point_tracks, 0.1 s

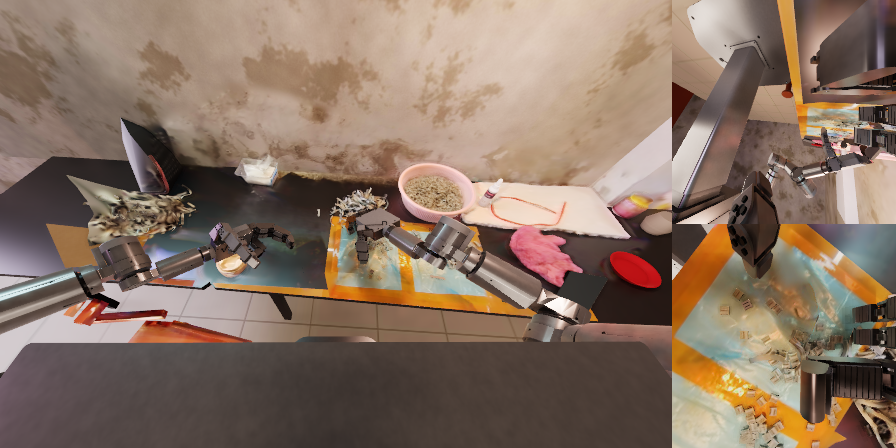R 94 71 779, -11 80 58, -6 58 -81, 123, tips -60 -28 152, -101 -167 146, -78 -190 142, -6 -90 64. L -189 92 642, 78 53 -34, 42 -5 90, 128, tips -61 47 147, -94 191 127, -73 217 120, -11 105 33. Base. Camera 704, 0 -61 -79
0: (370.5, 215.9, 0.709)
1: (362.7, 232.1, 0.838)
2: (364.4, 259.8, 0.721)
3: (-0.060, -0.028, 0.152)
4: (-0.101, -0.167, 0.146)
5: (-0.078, -0.190, 0.142)
6: (-0.006, -0.090, 0.064)
10: (241.3, 233.5, 0.682)
11: (285.1, 252.4, 0.709)
12: (248.4, 261.9, 0.575)
13: (-0.061, 0.047, 0.147)
14: (-0.094, 0.191, 0.127)
15: (-0.073, 0.217, 0.120)
16: (-0.011, 0.105, 0.033)
base: (0.000, 0.000, 0.000)

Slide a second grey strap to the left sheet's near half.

0: (369.8, 217.4, 0.706)
1: (360.1, 233.9, 0.833)
2: (369.2, 262.0, 0.717)
4: (-0.102, -0.168, 0.146)
5: (-0.078, -0.189, 0.142)
10: (241.3, 233.4, 0.682)
11: (285.1, 252.4, 0.709)
12: (248.4, 261.9, 0.575)
13: (-0.062, 0.047, 0.147)
14: (-0.094, 0.191, 0.126)
15: (-0.073, 0.218, 0.120)
16: (-0.011, 0.105, 0.032)
base: (0.000, 0.000, -0.001)
